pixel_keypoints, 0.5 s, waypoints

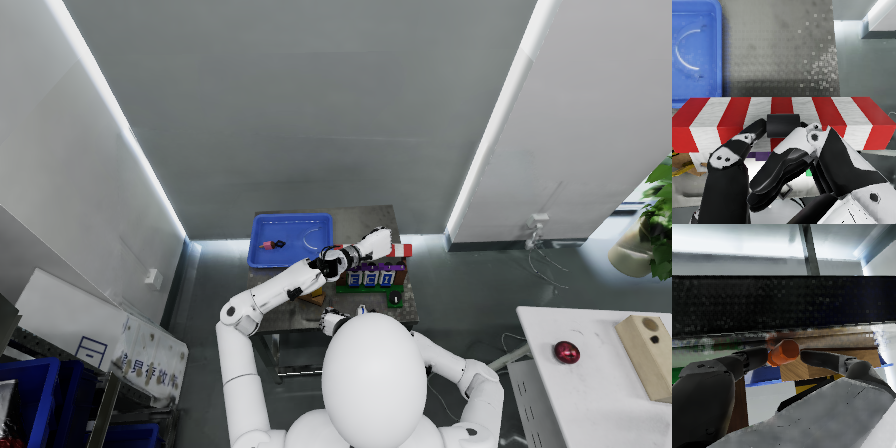R -18 313 1167, -32 -21 93, -95 15 -29, 25, tips -5 113 211, -5 155 204, -15 117 145, -33 120 143, -51 125 142. L 121 56 1085, 3 21 98, 100 -2 -3, 30, tips 86 100 177, 88 160 182, 74 120 126, 90 121 117, 107 125 111. Camera 1117, 0 -63 -78

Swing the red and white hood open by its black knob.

R506662500502633501487639499t500500500i500500500 L538500557538504553532504552t500500500i500500500
